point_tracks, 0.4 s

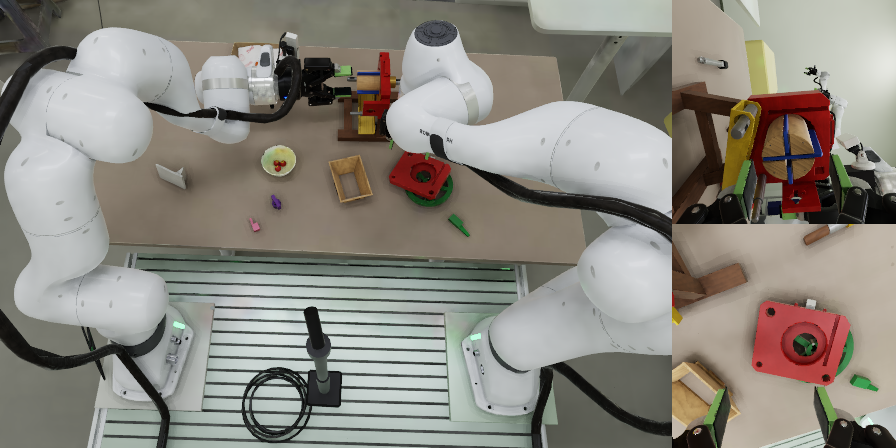R 163 -165 1105, 1 41 91, 94 31 -16, 76. L 30 -330 1150, 100 -4 0, -2 -40 -92, 70. Camera 1076, 1 -38 -92
0: (416.7, 117.0, 0.996)
1: (388.8, 143.6, 1.112)
2: (430.3, 156.2, 1.097)
10: (297.3, 83.8, 1.150)
11: (349.2, 68.1, 1.109)
12: (349.0, 93.9, 1.192)

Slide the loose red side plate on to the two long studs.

0: (411.9, 121.3, 1.029)
1: (390.1, 147.0, 1.149)
2: (429.2, 161.2, 1.123)
10: (297.3, 83.7, 1.150)
11: (349.2, 68.1, 1.109)
12: (349.0, 93.8, 1.191)
